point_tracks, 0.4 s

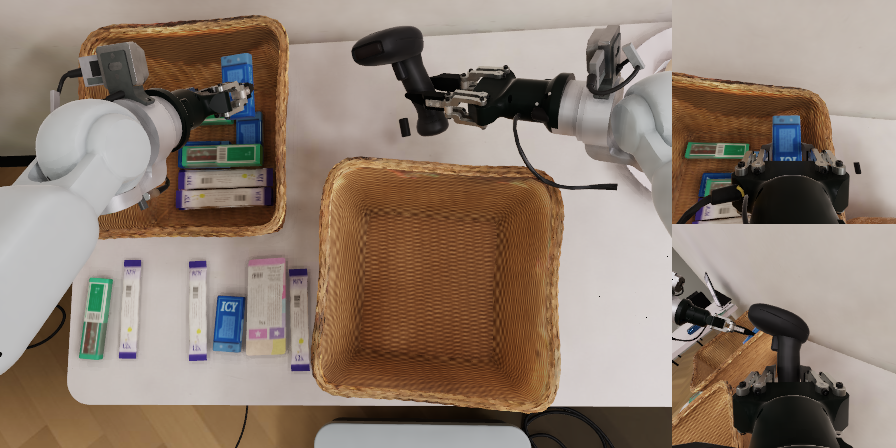R 110 -178 752, -82 -21 53, 53 -63 57, 35. L -139 -186 791, 31 -39 87, 93 -4 -35, 43. Camera 905, -10 -15 -98
0: (508.2, 98.2, 0.689)
1: (409.4, 100.0, 0.737)
2: (428.2, 79.2, 0.768)
10: (189.5, 108.0, 0.687)
11: (256.0, 86.9, 0.780)
12: (216.2, 92.5, 0.802)

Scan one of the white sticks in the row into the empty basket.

0: (508.3, 98.3, 0.689)
1: (415.6, 93.3, 0.747)
2: (422.4, 85.7, 0.758)
10: (210.2, 122.8, 0.779)
11: (257.5, 110.7, 0.886)
12: (221.9, 113.4, 0.897)
